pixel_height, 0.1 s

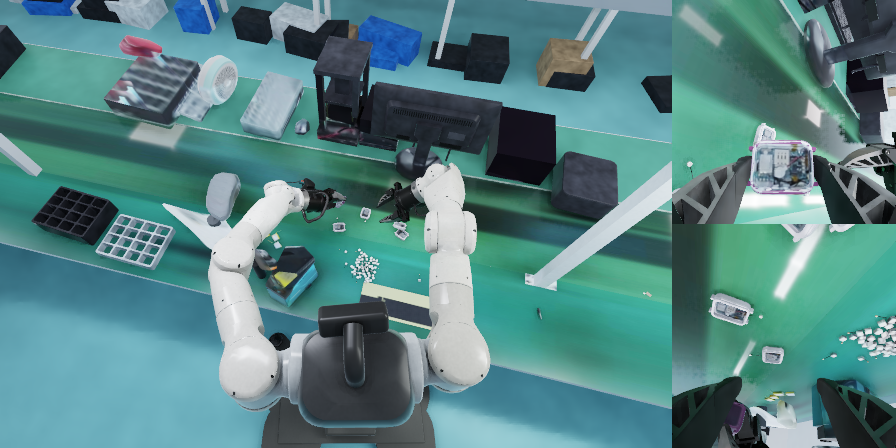R 131 1095 668, -70 72 -4, 12 7 -99, 59. L -13 1100 712, 77 55 32, 58 -82 1, 44. Camera 1211, -2 87 49, 100 2 0

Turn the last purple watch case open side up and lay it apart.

R383212111504491493500 L337202107502500508490
